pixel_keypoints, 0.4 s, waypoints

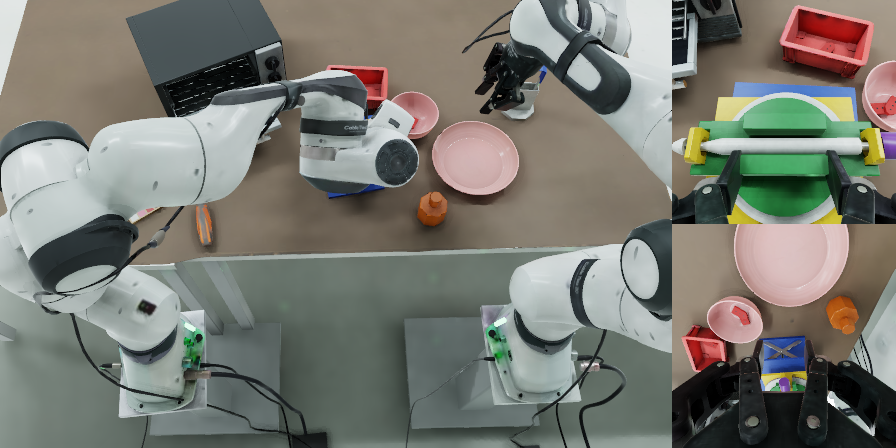R 294 -246 1144, -34 42 84, 10 90 -42, 41. L 34 -168 1178, -16 -23 96, 97 -22 11, 62. Camera 1165, -1 -42 -91

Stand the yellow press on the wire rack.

R683256500644295501650336499 L445339498447331496427340498
